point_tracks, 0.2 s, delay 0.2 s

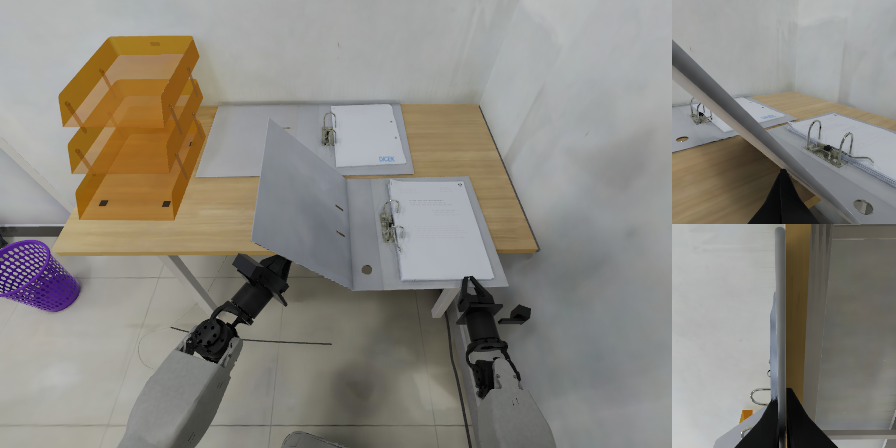R 304 124 760, 0 -81 59, 1 59 81, 3. L -86 54 660, 59 -71 38, 80 47 -38, 0. Base. Head 16 55. Camera 693, -1 -59 -81
0: (482.4, 330.6, 0.690)
1: (470.2, 276.0, 0.751)
2: (467.0, 280.6, 0.770)
10: (250.9, 299.3, 0.615)
11: (296.3, 253.7, 0.656)
12: (288.8, 248.7, 0.664)
base: (0.000, 0.000, 0.000)
head: (0.274, 0.954)

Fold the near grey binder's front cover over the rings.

0: (493.1, 329.8, 0.691)
1: (480.1, 275.6, 0.753)
2: (477.1, 279.5, 0.769)
10: (286.8, 275.6, 0.590)
11: (340.1, 240.1, 0.631)
12: (333.1, 233.9, 0.640)
base: (0.000, 0.000, -0.001)
